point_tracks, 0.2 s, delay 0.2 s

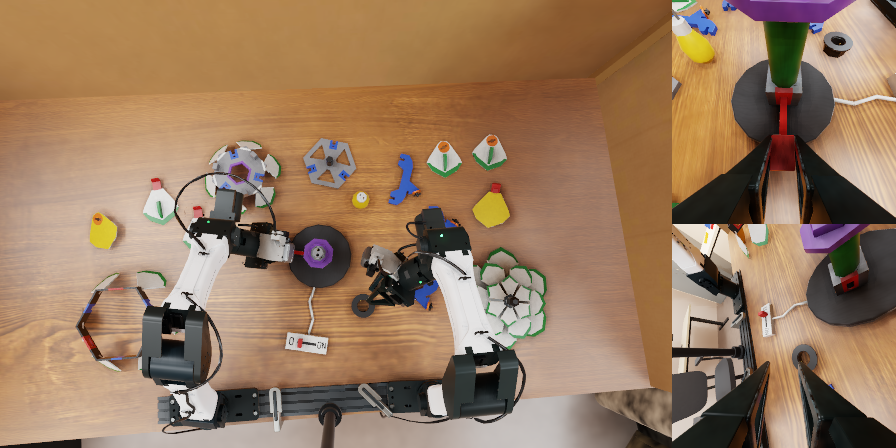R 81 145 980, -67 43 60, 22 -66 72, 28. L -114 63 1075, 71 19 67, -13 98 -14, 22. Camera 1115, 1 -12 -99
0: (418.2, 271.4, 0.908)
1: (372.4, 300.9, 0.963)
2: (376.0, 283.5, 0.998)
10: (243.4, 242.5, 0.994)
11: (285.8, 259.9, 1.072)
12: (288.4, 242.3, 1.078)

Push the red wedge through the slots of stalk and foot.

10: (253.8, 243.5, 0.982)
11: (296.6, 256.1, 1.061)
12: (297.9, 247.5, 1.064)
